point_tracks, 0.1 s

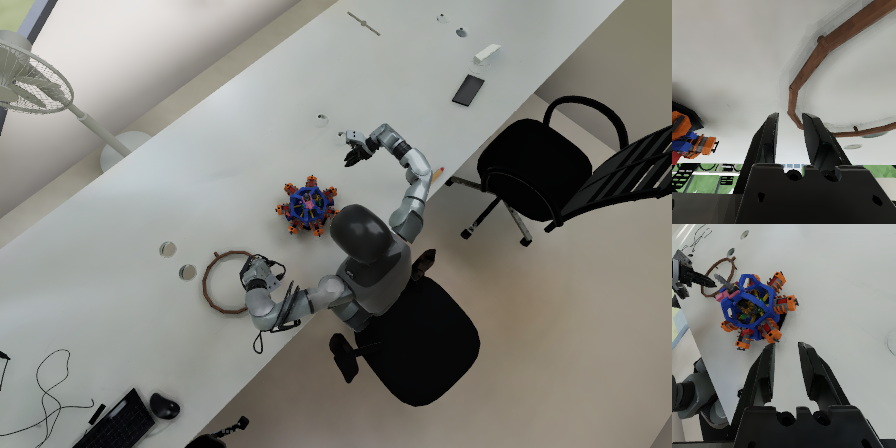R 40 -221 1205, -72 44 54, 2 -77 64, 24. L -270 142 1192, -22 -1 97, -80 58 -18, 25. Camera 1235, -1 -30 -95
0: (373.2, 143.2, 1.140)
1: (347.1, 166.2, 1.191)
2: (347.1, 158.2, 1.220)
10: (259.7, 268.8, 1.075)
11: (254.2, 268.0, 1.188)
12: (265.0, 260.3, 1.196)

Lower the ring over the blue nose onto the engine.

0: (373.7, 143.1, 1.141)
1: (347.7, 166.1, 1.193)
2: (347.7, 158.1, 1.221)
10: (259.9, 269.4, 1.075)
11: (253.9, 268.8, 1.187)
12: (264.9, 260.9, 1.196)
